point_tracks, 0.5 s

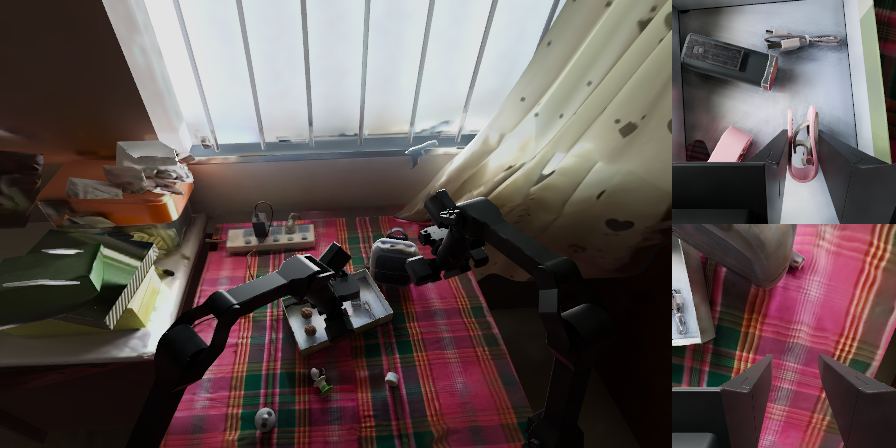R 251 132 866, -4 62 79, 94 -24 23, 35. L 10 232 902, 36 56 75, 33 67 -66, 16. Camera 830, 0 -71 -71
0: (453.9, 250.9, 0.772)
1: (429.1, 281.4, 0.860)
2: (448.9, 275.3, 0.872)
10: (321.6, 295.9, 0.813)
11: (342.3, 321.5, 0.890)
12: (337.5, 309.4, 0.914)

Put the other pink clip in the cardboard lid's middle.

0: (453.8, 250.8, 0.772)
1: (429.2, 281.3, 0.860)
2: (448.8, 275.2, 0.872)
10: (321.3, 296.5, 0.815)
11: (343.4, 325.1, 0.886)
12: (336.4, 307.1, 0.922)
